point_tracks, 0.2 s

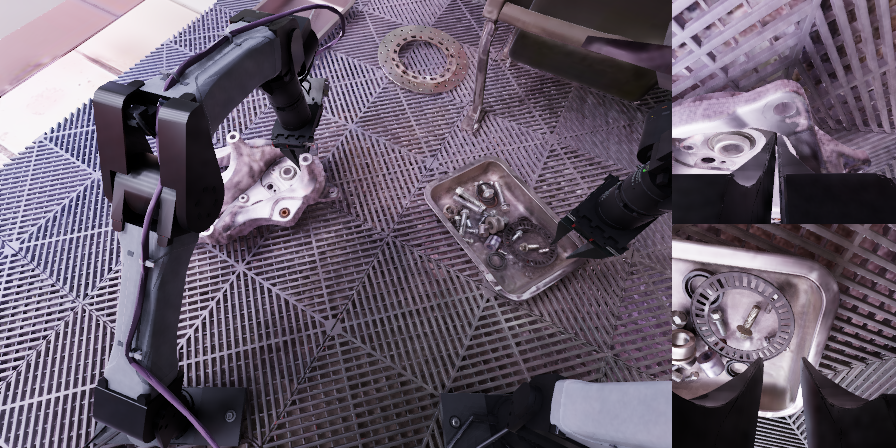R 376 33 526, 17 33 93, 59 72 -37, 27. L -63 -116 638, 19 42 89, 95 14 -27, 1. Camera 565, -1 -44 -90
0: (613.4, 218.9, 0.415)
1: (555.4, 234.1, 0.535)
2: (580.2, 255.4, 0.518)
10: (283.8, 122.2, 0.532)
11: (309.1, 165.4, 0.636)
12: (299.1, 164.4, 0.641)

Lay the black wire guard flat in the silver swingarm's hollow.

0: (613.5, 219.0, 0.415)
1: (555.4, 234.0, 0.535)
2: (580.5, 255.6, 0.518)
10: (283.8, 122.1, 0.532)
11: (308.8, 165.4, 0.636)
12: (299.4, 164.5, 0.641)
